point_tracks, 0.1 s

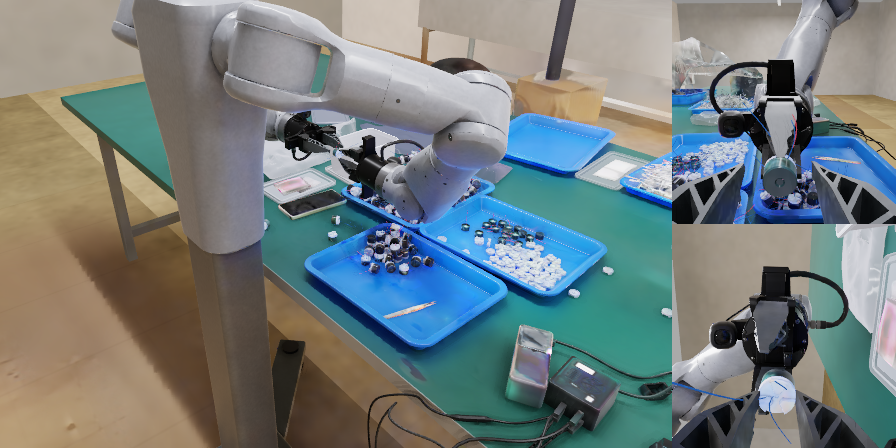R 13 -155 1221, -63 -39 67, 0 86 51, 18. L -6 -168 1241, 64 39 -66, -77 32 -55, 37. Camera 651, 0 -86 -51
0: (378.2, 173.0, 1.141)
1: (341.9, 147.7, 1.211)
2: (341.9, 163.1, 1.230)
10: (302.3, 136.1, 1.320)
11: (323.7, 154.1, 1.225)
12: (342.9, 147.9, 1.256)

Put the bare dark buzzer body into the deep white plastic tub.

0: (378.1, 173.0, 1.141)
1: (341.8, 151.4, 1.216)
2: (341.8, 159.6, 1.226)
10: (302.8, 136.2, 1.319)
11: (324.9, 154.0, 1.225)
12: (342.8, 148.2, 1.254)
